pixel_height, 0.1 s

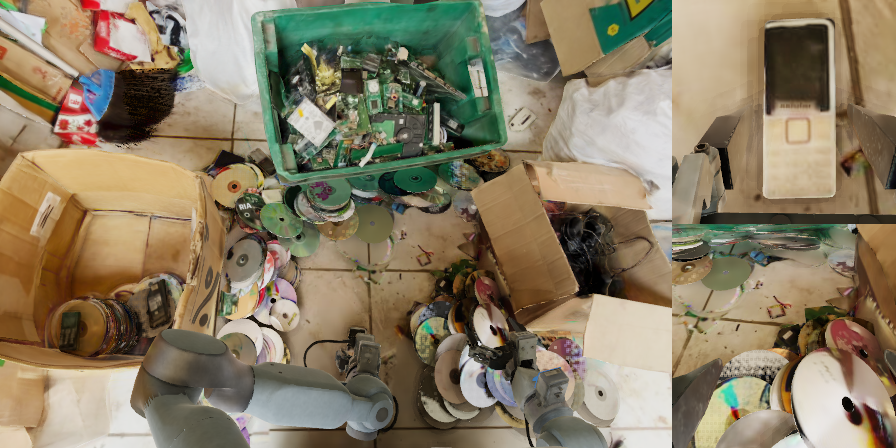R 413 947 166, -13 60 79, 98 -2 18, 101. L 150 1139 121, 6 91 40, 99 0 -13, 61. Camera 1158, 8 92 38, 100 -9 0

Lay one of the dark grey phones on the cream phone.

L357351023500500500501
